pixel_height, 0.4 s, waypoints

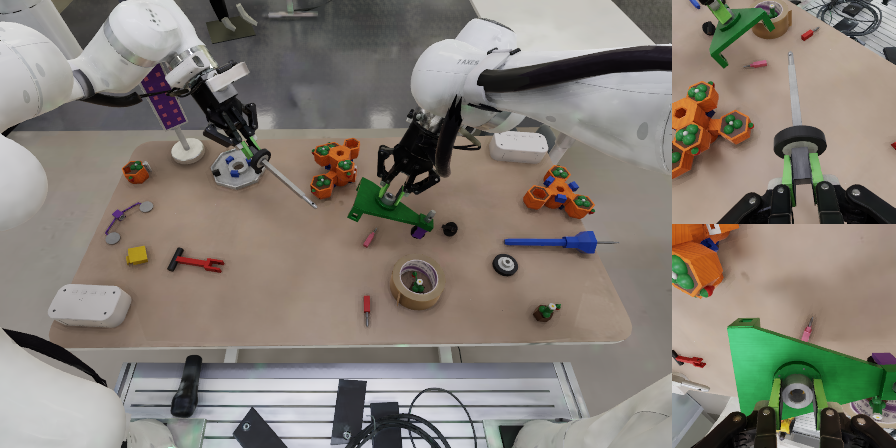R 103 585 469, -39 89 -24, 90 31 -30, 30. L -195 547 567, 53 68 -51, -63 -10 -77, 17. Camera 721, -2 83 56, 100 2 0

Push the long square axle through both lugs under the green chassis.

R385198141535443497470 L259150179500503497484
